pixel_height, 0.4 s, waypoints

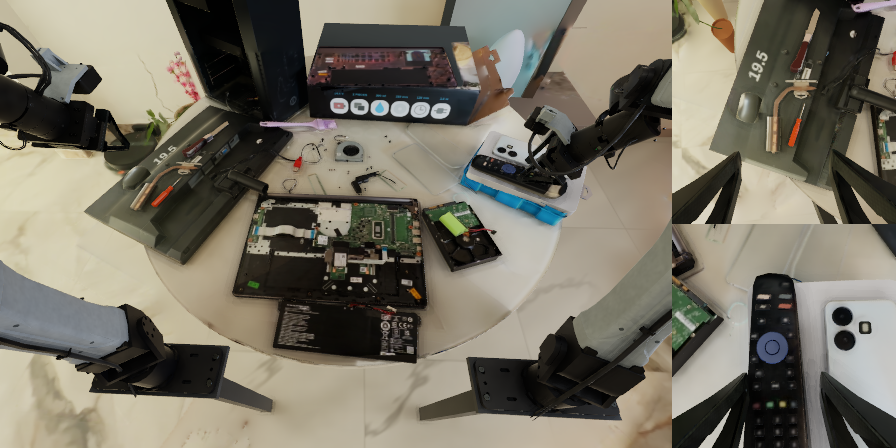R 388 466 456, -45 84 31, 57 0 82, 59. L -416 347 420, 6 87 49, 99 0 -13, 71. Camera 556, -2 82 57, 100 3 0

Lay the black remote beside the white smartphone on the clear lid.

R545165130499533499511 L102142209500500500499
